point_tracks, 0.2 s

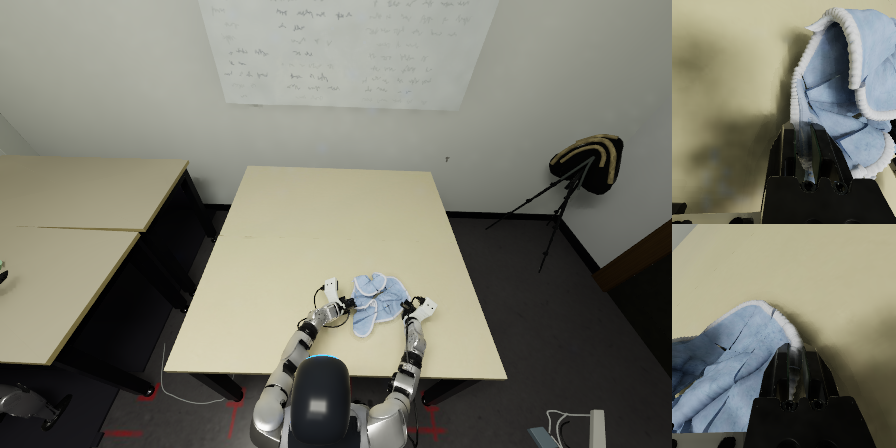R 290 315 1061, 15 -34 93, 79 61 10, 9. L 64 308 1053, 54 2 84, 78 -39 -49, 11. Camera 1018, 3 -67 -74
0: (411.8, 322.6, 0.949)
1: (405.5, 300.1, 1.059)
2: (410.9, 304.3, 1.062)
10: (335.8, 308.8, 0.951)
11: (355.2, 300.2, 1.045)
12: (349.0, 302.1, 1.060)

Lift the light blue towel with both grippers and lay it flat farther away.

0: (412.6, 321.3, 0.955)
1: (407.0, 301.2, 1.068)
2: (410.8, 304.2, 1.069)
10: (335.7, 309.5, 0.958)
11: (353.9, 301.0, 1.053)
12: (349.9, 302.0, 1.063)
